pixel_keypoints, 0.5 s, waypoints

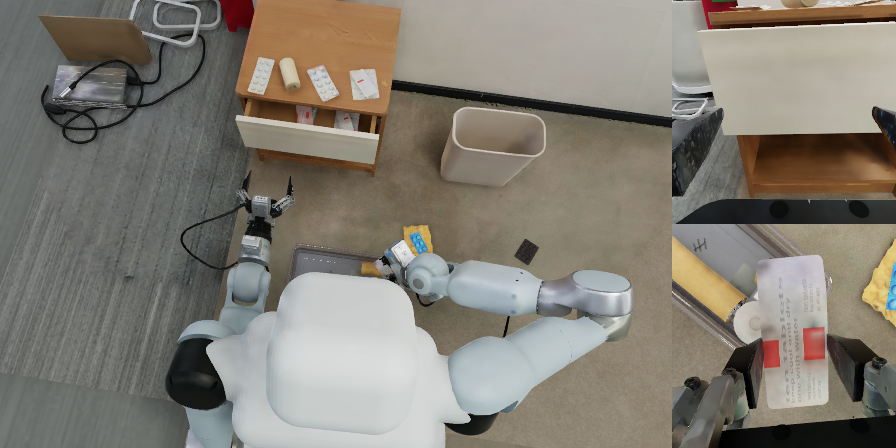R 161 147 1410, -16 11 98, 82 -55 19, 46. L -168 -131 1263, 12 -92 38, 99 13 0, 101. Camera 1549, 1 -30 -95

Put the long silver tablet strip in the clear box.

R490567537481567539497566531
